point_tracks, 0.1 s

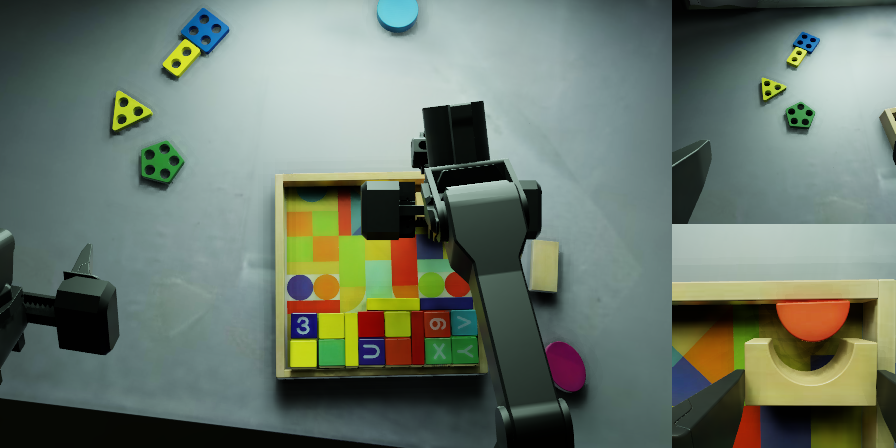R 119 -17 968, 0 -5 100, 100 0 0, 56. L -257 21 728, 12 -57 81, 99 15 -4, 86. Camera 986, 0 -23 -97
0: (456.8, 212.8, 0.848)
1: (407.9, 209.0, 0.968)
2: (475.0, 208.7, 0.968)
10: (-31.5, 346.2, 0.631)
11: (95.2, 258.3, 0.726)
12: (-25.4, 239.9, 0.731)

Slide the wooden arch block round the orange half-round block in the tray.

0: (458.2, 207.3, 0.850)
1: (411.5, 204.8, 0.969)
2: (473.2, 203.9, 0.970)
10: (-31.5, 346.3, 0.631)
11: (95.1, 258.3, 0.726)
12: (-25.5, 240.0, 0.731)
